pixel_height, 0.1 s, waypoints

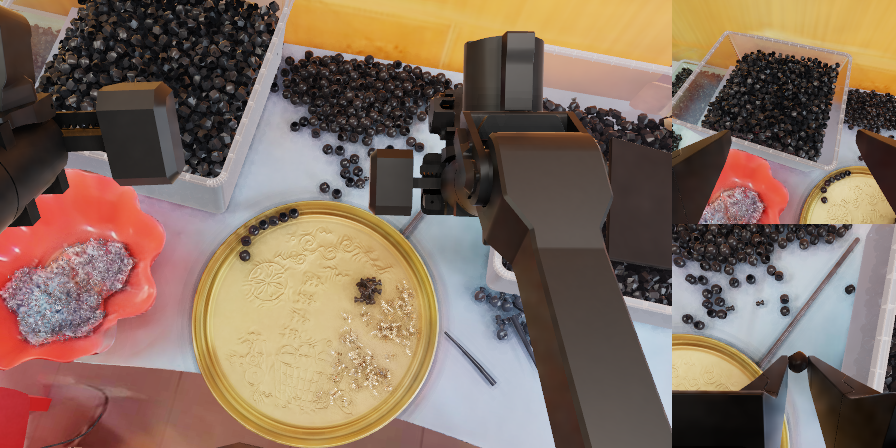R 126 522 234, 2 92 39, 100 -1 -3, 11. L -197 341 218, -4 65 76, 100 1 5, 86. Camera 657, 0 94 34, 100 0 0

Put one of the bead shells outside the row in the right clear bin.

R530187171498520501496 L072107316500501500500
